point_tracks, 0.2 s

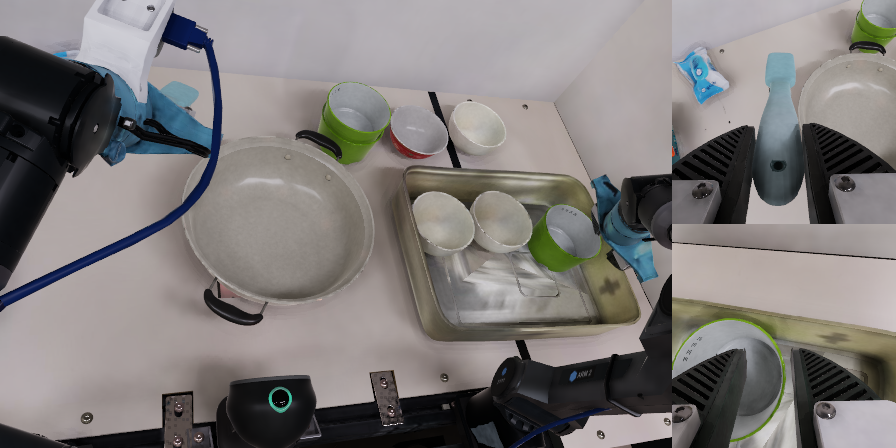R 440 29 914, 23 23 94, 31 90 -30, 30. L -182 -104 538, -9 -18 98, 94 32 14, 30. Camera 734, 30 -51 -80
0: (627.5, 225.1, 0.800)
1: (601.8, 228.3, 0.921)
2: (615.8, 256.4, 0.906)
10: (105.5, 113.2, 0.420)
11: (170.7, 123.5, 0.541)
12: (118.5, 104.8, 0.534)

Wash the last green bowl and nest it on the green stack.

0: (621.5, 238.4, 0.819)
1: (592.2, 236.6, 0.941)
2: (608.7, 263.6, 0.929)
10: (105.3, 113.2, 0.420)
11: (155.1, 117.8, 0.539)
12: (134.3, 110.4, 0.536)
